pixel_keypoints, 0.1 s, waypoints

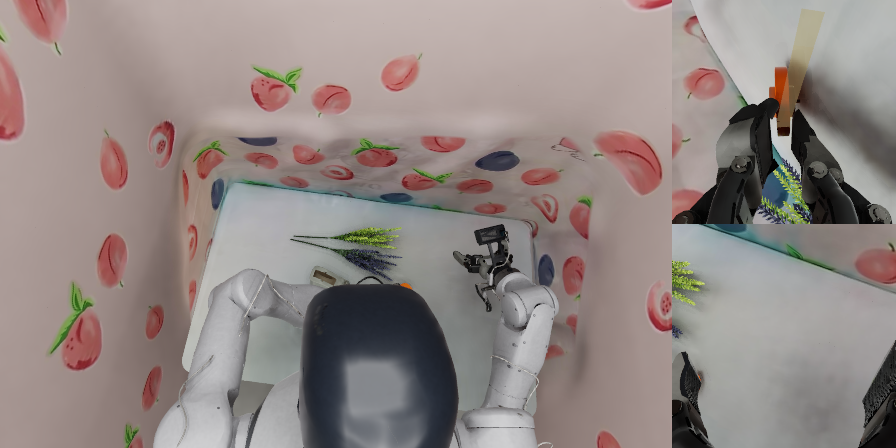R 378 62 1133, -21 -49 85, 97 -22 11, 121. L 188 209 1259, 79 -11 61, -54 36 76, 9. Camera 1273, 1 -39 -92

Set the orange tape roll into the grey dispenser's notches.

L534614472559601477564599483
